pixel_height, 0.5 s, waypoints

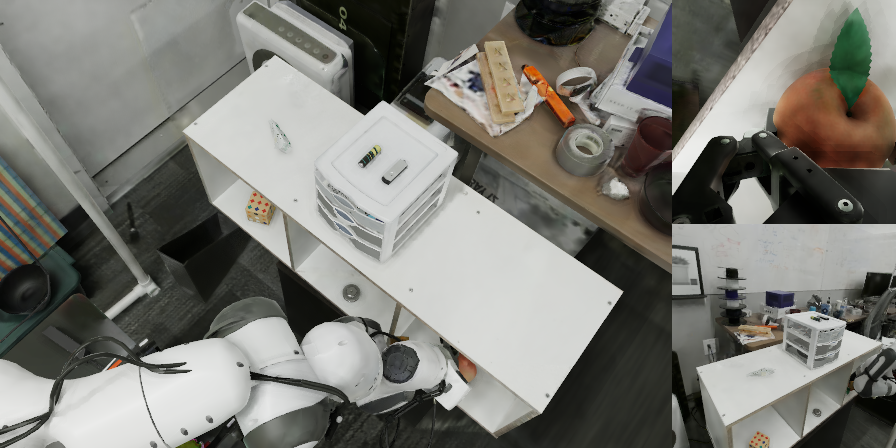R 279 1306 321, 49 85 19, 5 -25 97, 71. Camera 1333, 0 89 46, 100 0 0

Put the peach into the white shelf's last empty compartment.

R468371030500501499460
